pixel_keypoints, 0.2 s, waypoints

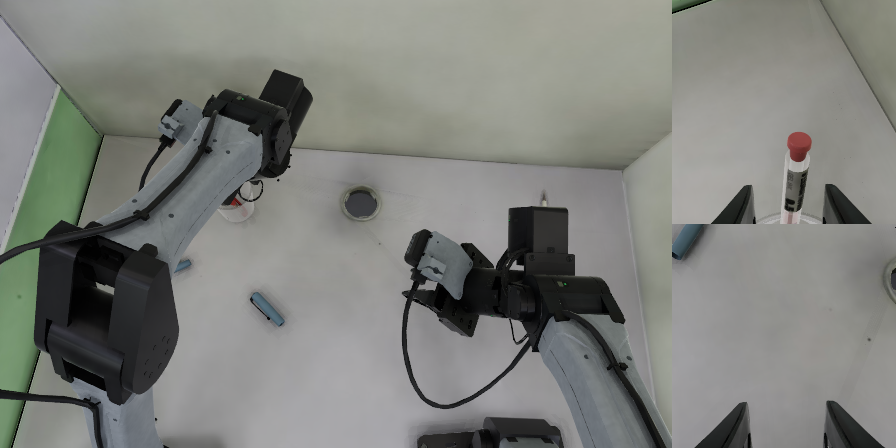R 110 83 675, -66 1 76, 39 -85 35, 33. L -197 -83 731, -63 0 78, 44 -83 35, 30. Camera 765, 0 -37 -93

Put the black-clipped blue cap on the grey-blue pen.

R658602500573618499587563501 L397388460367384464350421466
